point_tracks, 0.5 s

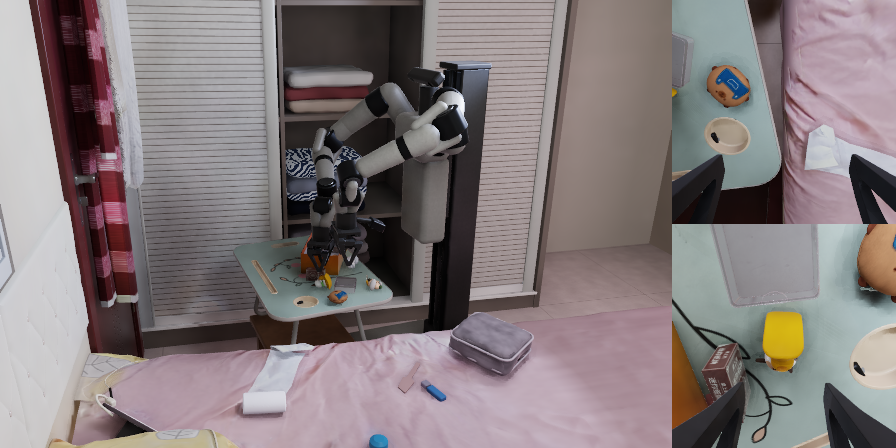R -46 131 1896, 0 94 34, -24 33 -91, 49. L 27 91 1699, -1 94 34, 21 33 -92, 79. Camera 851, 0 -94 -34
0: (321.1, 229.7, 1.855)
1: (324.4, 261.1, 1.927)
2: (318.6, 269.7, 1.864)
10: (346.1, 216.2, 1.658)
11: (349.6, 263.2, 1.653)
12: (341.8, 249.7, 1.744)

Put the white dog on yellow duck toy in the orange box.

0: (321.2, 237.8, 1.869)
1: (324.5, 268.7, 1.941)
2: (318.6, 277.5, 1.877)
10: (346.1, 216.1, 1.658)
11: (349.6, 263.1, 1.653)
12: (341.7, 249.6, 1.745)
